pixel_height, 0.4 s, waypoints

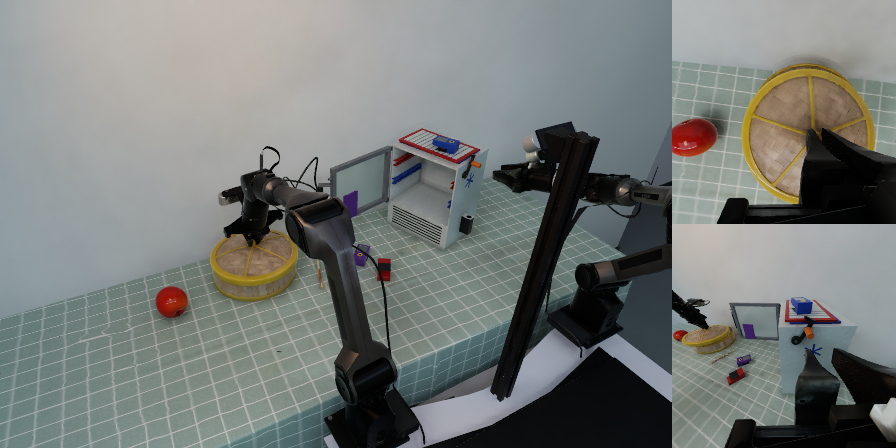R 411 574 1035, -72 19 67, 68 -1 74, 29. L -210 713 946, -21 92 34, 85 -1 53, 13. Camera 841, 0 58 82, 100 0 0

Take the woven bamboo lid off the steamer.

R502172267500500500501 L245250144502486502487
